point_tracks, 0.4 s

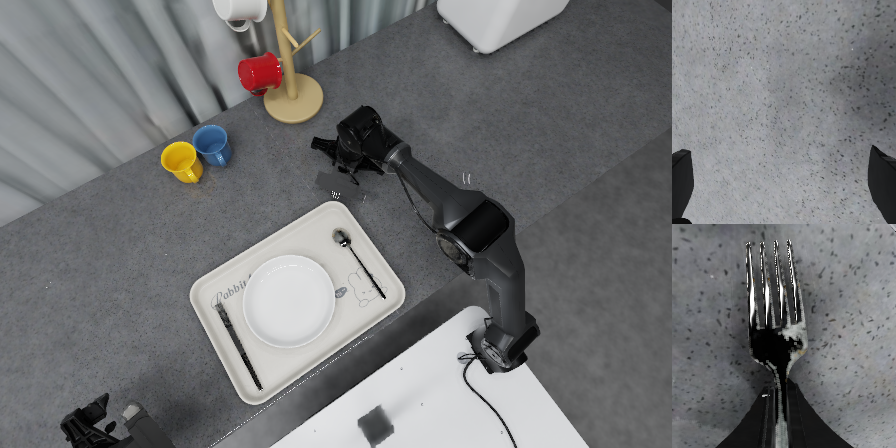R 20 -131 840, -10 16 98, -93 -36 -4, 5. L -348 326 588, -30 -11 95, 47 85 24, 99. Camera 756, -1 -35 -94
0: (351.9, 148.3, 0.722)
1: (349.6, 169.2, 0.840)
2: (339.5, 165.3, 0.839)
10: (96.2, 484.0, 0.474)
11: (142.8, 451.3, 0.602)
12: (97.6, 398.6, 0.573)

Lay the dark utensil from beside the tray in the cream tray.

0: (351.0, 156.5, 0.649)
1: (341.6, 178.4, 0.766)
2: (335.2, 171.4, 0.766)
10: (96.2, 484.2, 0.474)
11: (142.8, 451.4, 0.602)
12: (97.4, 398.5, 0.573)
